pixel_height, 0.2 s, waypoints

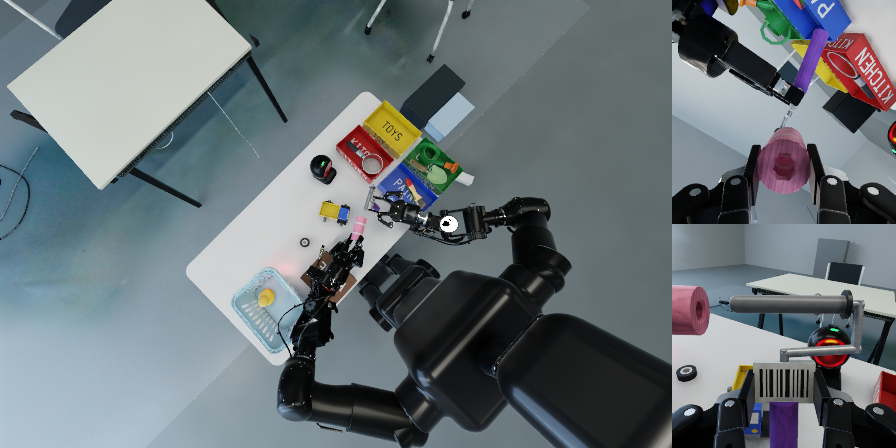R 135 842 155, -93 18 31, 29 -8 95, 46. L 69 799 28, 49 20 85, -70 67 25, 37. Camera 1047, 0 100 10, 100 0 0

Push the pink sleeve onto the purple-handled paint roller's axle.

R373204204500500500454 L356236247502501501463
